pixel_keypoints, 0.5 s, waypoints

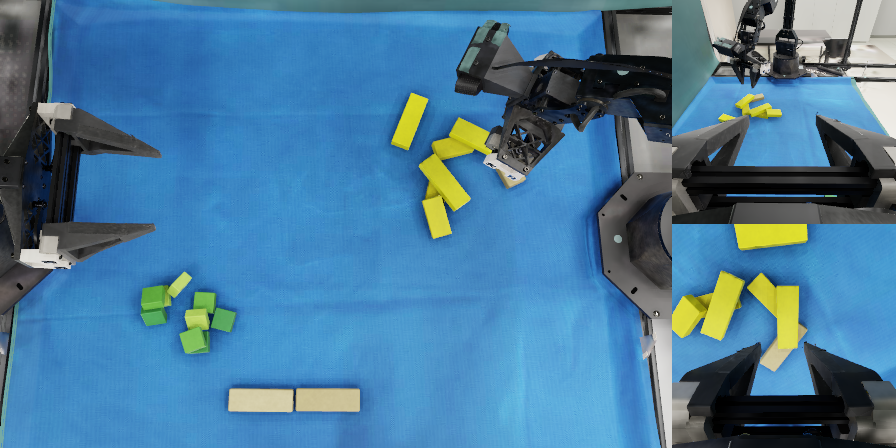R 221 -122 762, -18 6 98, 46 -88 14, 42. L -183 -34 542, 99 3 12, 0 97 -24, 68. Camera 801, 2 -23 -97

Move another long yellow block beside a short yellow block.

R706333539652394533670340532 L174440500304514500311383500
